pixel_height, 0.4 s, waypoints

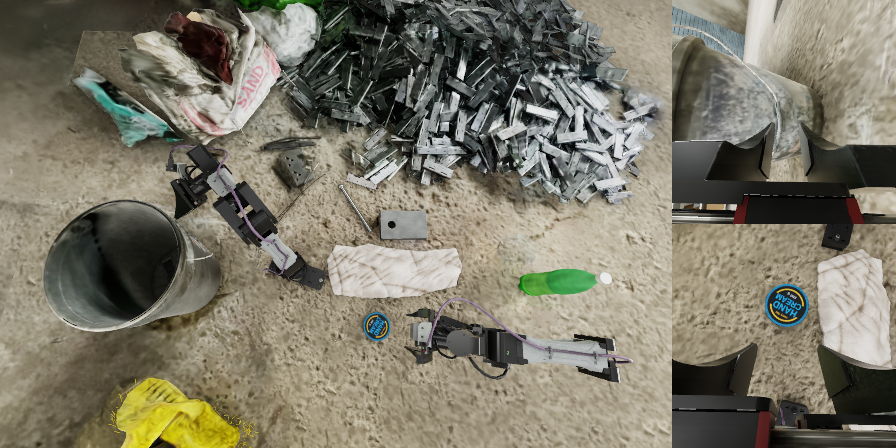R 240 909 -85, -81 58 9, 11 0 99, 87. L -480 902 277, -84 24 -49, -4 87 49, 35. Camera 1058, 2 97 26, 100 -2 0

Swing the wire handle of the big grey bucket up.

R409332150500500500501 L177213168501493509499
